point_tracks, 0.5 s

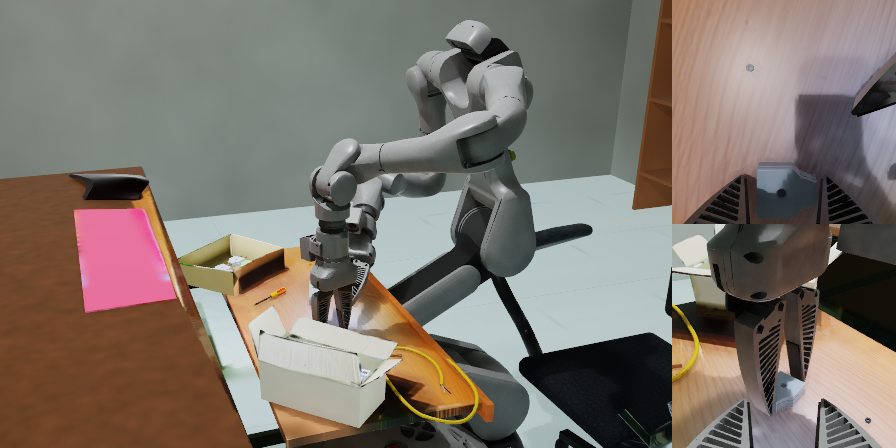R 11 166 1748, -23 72 -65, -97 -9 24, 48. L -8 234 1689, 0 94 34, 78 -21 58, 52. Camera 818, 0 -94 -34
0: (352.2, 257.4, 1.826)
1: (355.4, 298.6, 1.740)
2: (326.4, 295.1, 1.756)
10: (332.1, 280.6, 1.648)
11: (344.9, 325.8, 1.710)
12: (319.2, 335.3, 1.668)

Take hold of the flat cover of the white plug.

0: (352.3, 257.4, 1.826)
1: (355.4, 298.6, 1.740)
2: (326.4, 295.1, 1.756)
10: (332.5, 279.9, 1.650)
11: (343.3, 325.8, 1.708)
12: (322.0, 333.7, 1.673)
